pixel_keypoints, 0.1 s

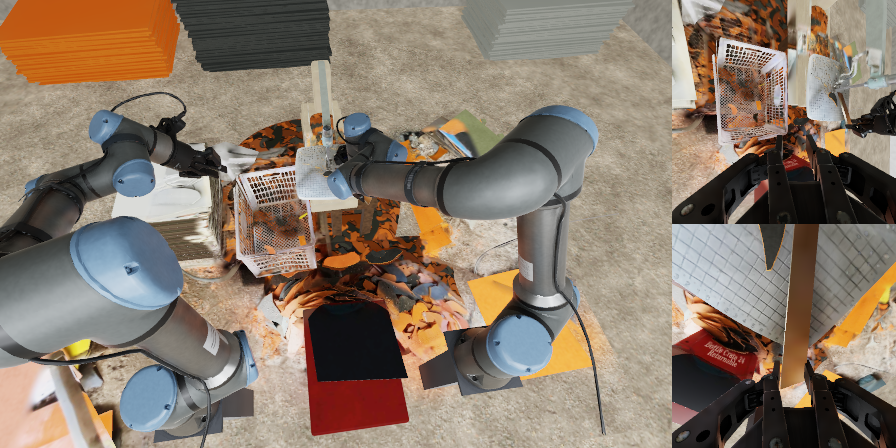R 103 -99 1123, 15 56 82, 73 -62 29, 31. L -343 -154 947, 49 17 86, 84 -37 -40, 31. Camera 934, 0 -50 -86

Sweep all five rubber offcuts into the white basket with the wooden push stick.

R526422500527460503531455496 L348401500391415498377428502
